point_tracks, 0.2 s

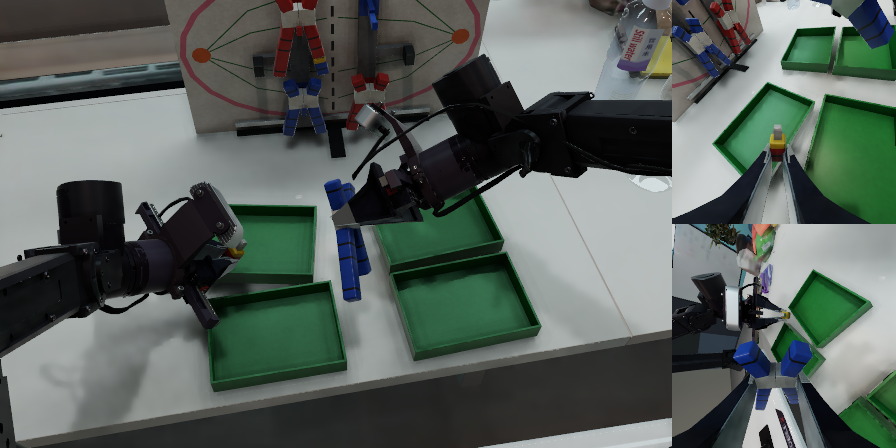R 18 -7 722, -85 42 31, 37 6 93, 41. L -132 40 788, 61 -5 79, 53 76 -36, 15. Camera 715, 0 -61 -79
0: (450.2, 169.5, 0.685)
1: (342.2, 216.2, 0.694)
2: (361.2, 219.7, 0.751)
10: (142.3, 267.9, 0.693)
11: (233.4, 269.0, 0.781)
12: (219.6, 246.2, 0.794)

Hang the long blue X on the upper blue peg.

0: (467.6, 152.3, 0.685)
1: (361.0, 194.5, 0.697)
2: (361.0, 188.0, 0.716)
10: (182.0, 254.5, 0.742)
11: (280.6, 236.7, 0.792)
12: (274.3, 223.3, 0.800)
